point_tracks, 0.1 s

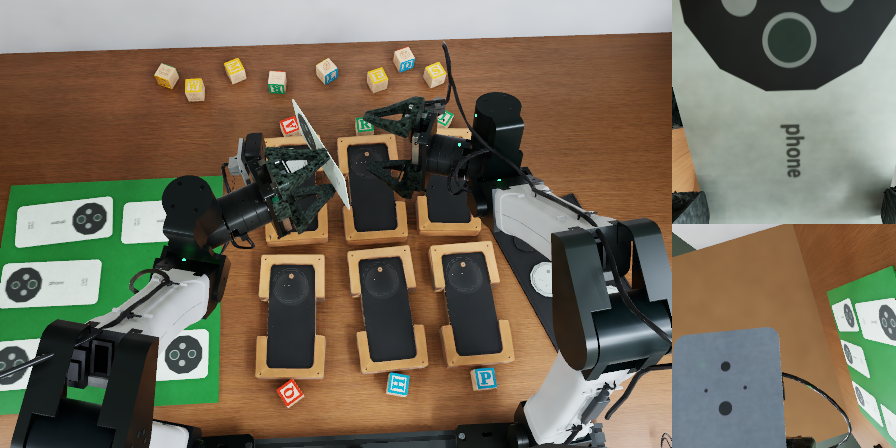R 54 -120 833, -94 -21 28, 9 62 78, 99. L -17 -65 750, 89 -42 16, -10 -53 -84, 73. Camera 916, 0 -36 -93
0: (453.7, 157.4, 0.800)
1: (371.1, 111.7, 0.787)
2: (374.2, 171.0, 0.879)
10: (240.5, 212.4, 0.732)
11: (319.2, 152.6, 0.711)
12: (327.5, 194.8, 0.790)

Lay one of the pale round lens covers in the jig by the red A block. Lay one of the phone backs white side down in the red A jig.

0: (455.2, 154.5, 0.780)
1: (369.9, 109.5, 0.758)
2: (371.7, 169.4, 0.854)
10: (244.4, 219.4, 0.746)
11: (323.8, 165.9, 0.733)
12: (330.2, 204.4, 0.799)
